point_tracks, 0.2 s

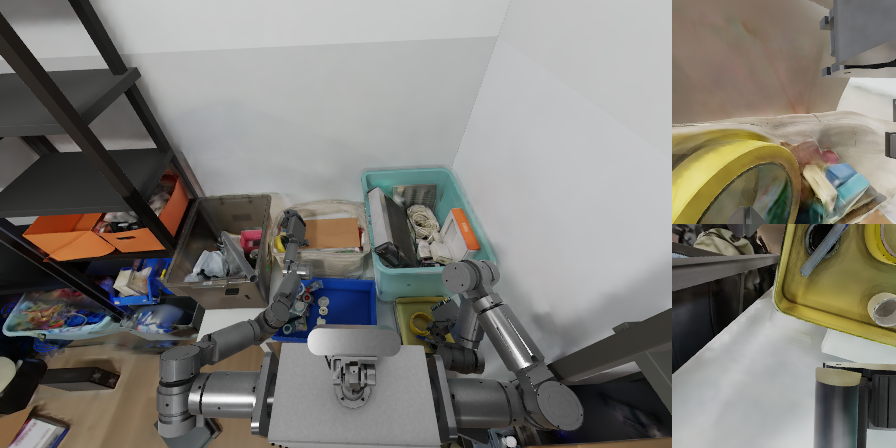R 434 410 1045, 39 82 42, -42 56 -72, 121, tips -60 -30 152, -101 -168 146, -77 -189 143, -6 -90 63. L -252 37 1340, -75 31 59, -13 -94 32, 120, tips -64 51 146, -89 183 129, -69 211 123, -11 105 33. Camera 1214, -3 -66 -75
0: (442.6, 309.8, 0.995)
1: (451.8, 316.7, 1.096)
2: (447.4, 347.8, 0.995)
3: (-0.060, -0.030, 0.152)
4: (-0.101, -0.168, 0.146)
5: (-0.077, -0.189, 0.143)
6: (-0.006, -0.090, 0.063)
10: (300.9, 224.1, 1.269)
11: (283.5, 218.3, 1.362)
12: (285.4, 245.3, 1.317)
13: (-0.064, 0.051, 0.146)
14: (-0.089, 0.183, 0.129)
15: (-0.069, 0.211, 0.123)
16: (-0.011, 0.105, 0.033)

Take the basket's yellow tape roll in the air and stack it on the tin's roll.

0: (442.6, 309.8, 0.995)
1: (451.8, 316.4, 1.097)
2: (447.3, 348.2, 0.994)
3: (-0.060, -0.031, 0.151)
4: (-0.101, -0.167, 0.146)
5: (-0.077, -0.188, 0.143)
6: (-0.006, -0.090, 0.064)
10: (300.1, 224.0, 1.269)
11: (282.5, 217.9, 1.362)
12: (284.9, 245.8, 1.316)
14: (-0.089, 0.182, 0.129)
16: (-0.011, 0.105, 0.032)
